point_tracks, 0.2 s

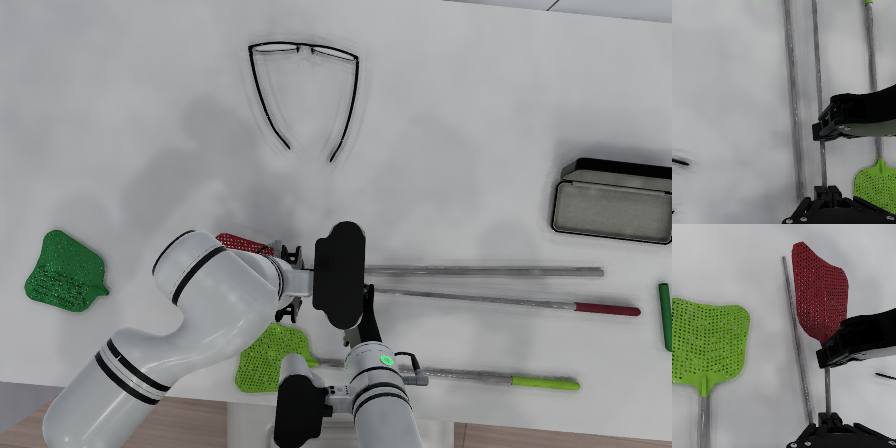R 20 84 798, -12 -47 87, 14 -88 -46, 4. L -47 76 786, 15 10 98, -6 99 -10, 8. Camera 860, -2 5 -100
0: (367.2, 350.0, 0.693)
1: (350.1, 297.1, 0.804)
2: (352.9, 281.5, 0.793)
10: (275.3, 283.0, 0.668)
11: (298.0, 295.3, 0.785)
12: (299.5, 273.0, 0.787)

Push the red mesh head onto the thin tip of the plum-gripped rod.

0: (363.2, 351.1, 0.691)
1: (344.5, 296.5, 0.800)
2: (346.8, 283.6, 0.791)
10: (283.6, 285.6, 0.667)
11: (307.5, 294.2, 0.784)
12: (308.7, 278.3, 0.786)
